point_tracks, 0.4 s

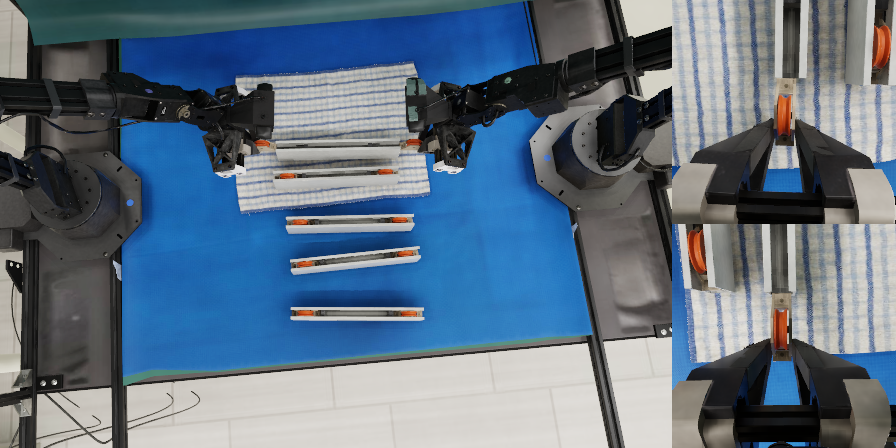R 161 -147 961, -41 21 89, 0 -97 23, 13. L -150 -145 961, 41 18 90, 1 98 -20, 13. Camera 959, -1 -21 -98
0: (463.6, 118.9, 0.854)
1: (423.4, 152.7, 0.957)
2: (422.7, 135.8, 0.965)
10: (214.6, 122.8, 0.853)
11: (254.5, 154.1, 0.957)
12: (254.9, 137.1, 0.964)

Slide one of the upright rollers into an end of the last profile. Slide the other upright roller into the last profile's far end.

0: (462.6, 118.9, 0.855)
1: (422.3, 149.3, 0.959)
2: (421.9, 139.1, 0.963)
10: (216.2, 124.8, 0.856)
11: (255.7, 152.7, 0.961)
12: (256.0, 142.5, 0.965)
